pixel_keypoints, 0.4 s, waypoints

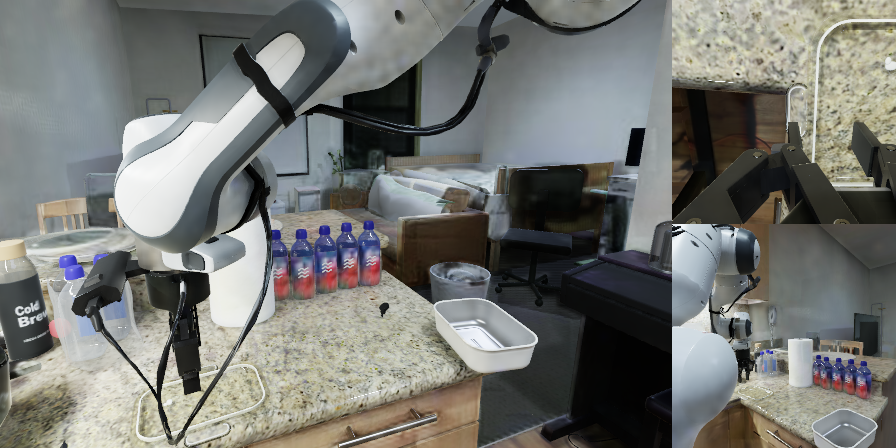R -202 210 499, 2 97 24, -41 -21 89, 42. Camera 414, -2 -97 -23

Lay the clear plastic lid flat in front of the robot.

R393672585405801580397757579
